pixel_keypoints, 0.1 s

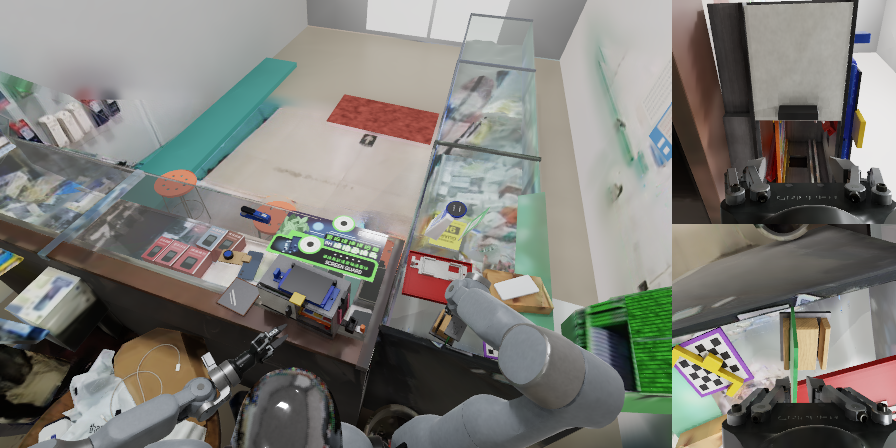R 373 287 1082, 22 38 90, -82 -43 38, 18. L -159 335 1115, 73 -46 50, 4 -70 -71, 66. Camera 1154, 1 -67 -74

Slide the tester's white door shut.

R626631500629647498615635502 L413691504445642503446665508
